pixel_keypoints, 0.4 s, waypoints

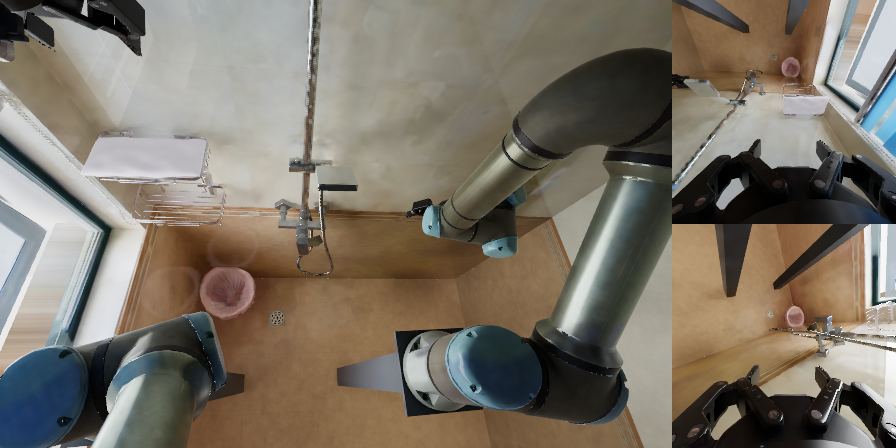R 261 -7 999, -58 23 78, -77 -48 -43, 88. L -284 -215 363, -15 -4 99, -99 1 -15, 88. Camera 700, 13 -45 -88

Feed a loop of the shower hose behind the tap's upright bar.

R604565532578580520563554514
